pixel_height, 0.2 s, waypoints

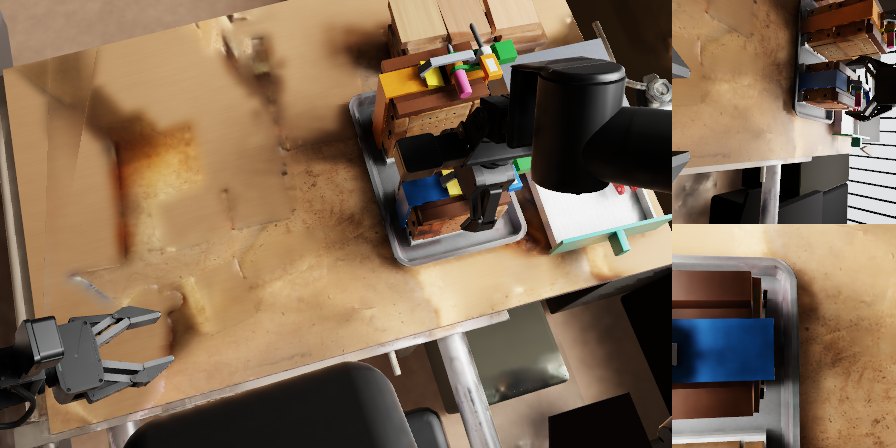R 166 849 323, -18 98 -5, -25 1 97, 103. L -220 796 110, 80 50 32, 37 0 -93, 50. Camera 932, 0 95 31, 100 0 0

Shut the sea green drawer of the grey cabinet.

R464180122501500500501 L156341136
